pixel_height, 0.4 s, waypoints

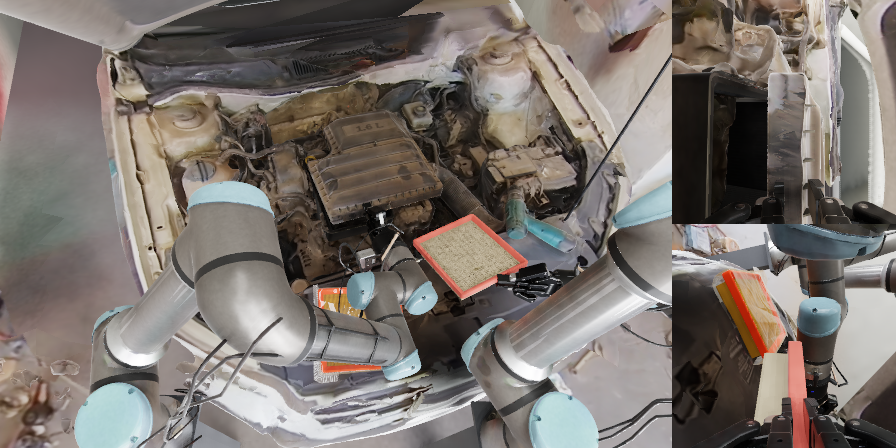R 413 850 405, -98 16 15, -13 -98 16, 13. L 106 877 623, -32 20 92, -6 -98 19, 23. Camera 983, 2 84 55, 100 -2 0

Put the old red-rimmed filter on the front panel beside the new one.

R499291096497498486516 L367213090500500500524
